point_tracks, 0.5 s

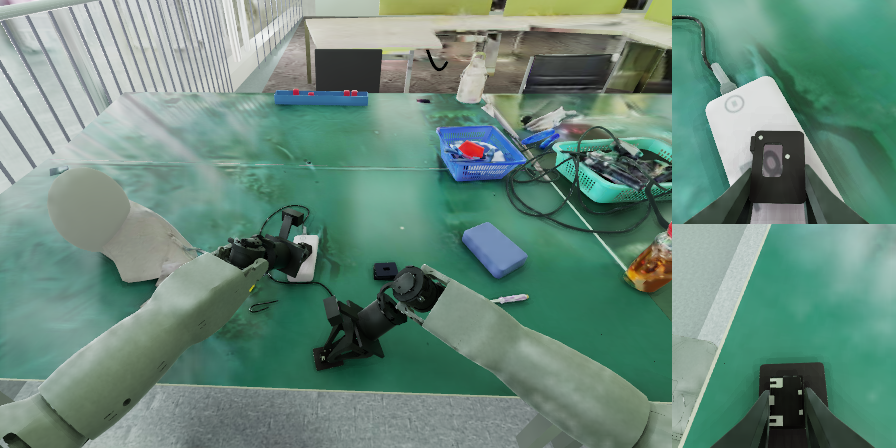R -9 248 642, -72 63 28, -21 -58 78, 21. L -88 71 812, 39 3 92, 87 32 -38, 30. Base. Camera 624, 0 -77 -64
0: (378.4, 318.1, 0.609)
1: (333.5, 362.1, 0.626)
2: (329.3, 343.0, 0.658)
10: (272.1, 256.2, 0.702)
11: (308.5, 256.8, 0.803)
12: (291.8, 249.6, 0.822)
base: (0.000, 0.000, 0.000)

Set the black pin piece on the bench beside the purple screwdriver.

0: (383.7, 308.3, 0.587)
1: (335.2, 348.0, 0.613)
2: (333.3, 338.7, 0.629)
10: (272.0, 257.0, 0.702)
11: (314.2, 260.3, 0.796)
12: (286.4, 248.4, 0.828)
